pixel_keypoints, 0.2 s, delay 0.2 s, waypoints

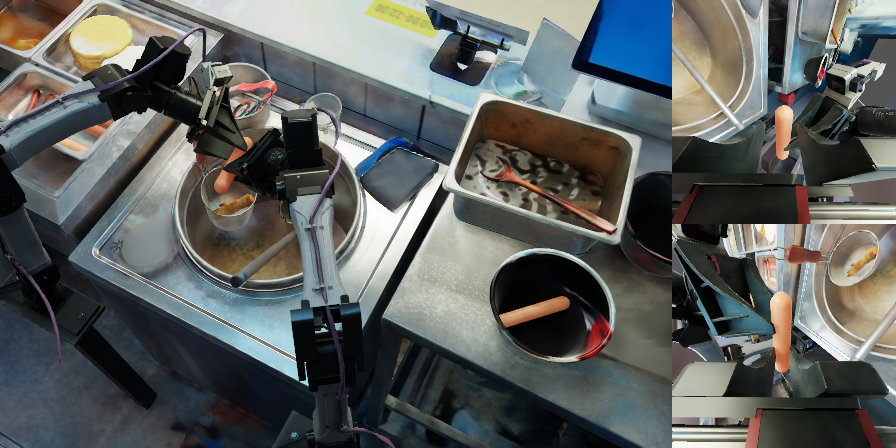R -183 -98 1123, -66 -24 71, 48 60 64, 20. L -185 -140 1152, 85 36 38, 49 -31 -81, 50. Camera 1218, 0 -51 -86

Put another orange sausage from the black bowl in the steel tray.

R437439501395414506401425495 L339346499408375497394399501
